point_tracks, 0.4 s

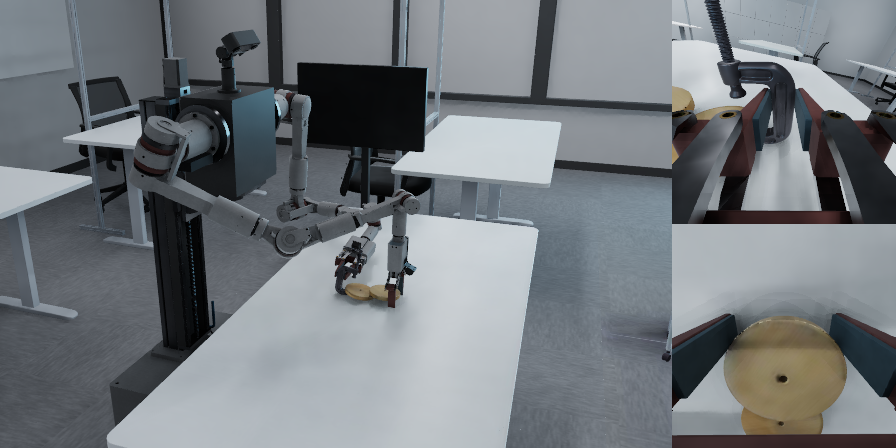R 174 224 1893, -1 94 34, -35 32 -88, 77. L 18 148 1935, -36 43 -83, -92 -30 25, 21. Camera 865, 0 -94 -34
0: (397.4, 263.0, 1.852)
1: (399.9, 293.8, 1.936)
2: (391.0, 307.7, 1.851)
10: (355.6, 254.4, 2.034)
11: (335.7, 271.1, 1.940)
12: (348.5, 275.5, 1.930)

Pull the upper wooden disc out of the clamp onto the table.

0: (402.6, 263.8, 1.848)
1: (405.6, 295.5, 1.926)
2: (398.2, 308.0, 1.850)
10: (355.6, 254.4, 2.034)
11: (339.0, 272.2, 1.938)
12: (345.2, 274.3, 1.933)
